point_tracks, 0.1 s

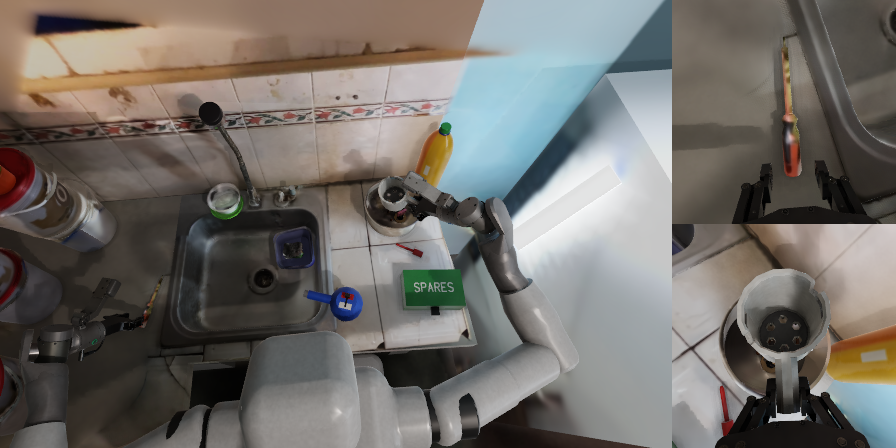R 225 -62 995, -34 -18 92, 54 -84 3, 20. L -593 275 1009, 9 3 100, 98 15 -10, 42. Camera 1238, -2 -45 -89
0: (439.9, 208.4, 0.884)
1: (410.6, 208.4, 0.995)
2: (417.9, 196.7, 0.996)
10: (101.4, 329.3, 0.890)
11: (142.8, 319.9, 1.006)
12: (123.2, 316.1, 1.012)

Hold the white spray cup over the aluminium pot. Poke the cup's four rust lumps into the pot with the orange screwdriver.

0: (439.2, 208.8, 0.885)
1: (411.9, 205.9, 0.996)
2: (415.6, 200.0, 0.996)
10: (101.5, 329.2, 0.890)
11: (143.1, 319.8, 1.006)
12: (123.4, 315.9, 1.012)
